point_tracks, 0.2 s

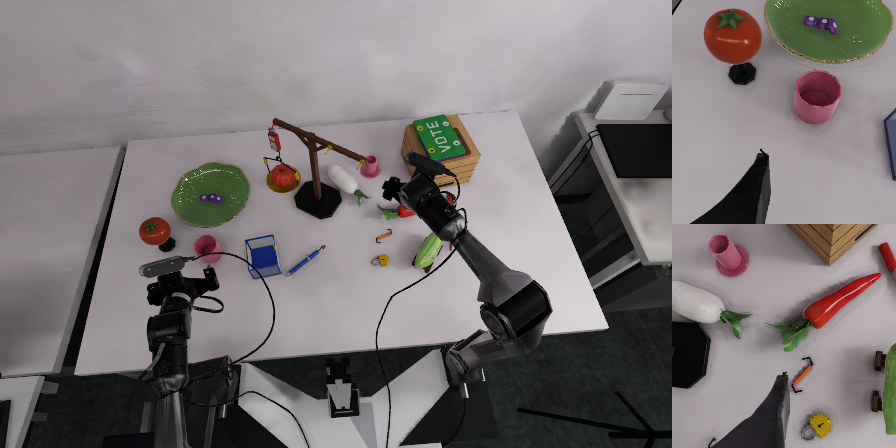R 182 -61 929, 12 -1 99, 91 41 -10, 80. L -346 121 893, -21 -30 93, 96 -25 14, 95. Camera 1034, -3 -49 -87
0: (415.0, 195.9, 0.810)
1: (391.8, 190.5, 0.934)
2: (429.7, 207.2, 0.924)
10: (179.3, 300.8, 0.781)
11: (212.5, 269.1, 0.901)
12: (163.0, 282.4, 0.885)

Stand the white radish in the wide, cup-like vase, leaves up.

0: (422.9, 170.9, 0.806)
1: (393.2, 169.2, 0.926)
2: (432.9, 180.6, 0.925)
10: (179.4, 300.9, 0.782)
11: (212.7, 269.2, 0.901)
12: (162.8, 282.5, 0.885)
